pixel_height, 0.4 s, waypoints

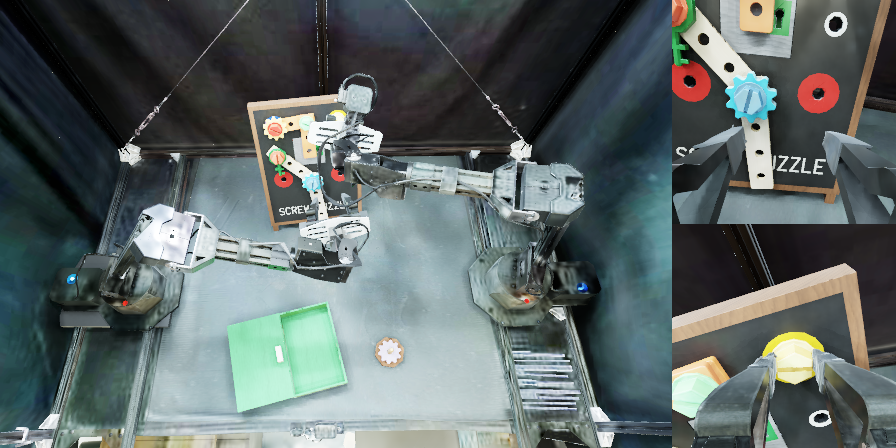R 8 670 594, -11 41 91, 97 25 1, 23. L -12 782 453, -13 42 90, 98 -8 18, 54. Camera 962, 0 90 44, 100 0 0

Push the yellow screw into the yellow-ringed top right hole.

R339119292500500500516 L328203168499499499499
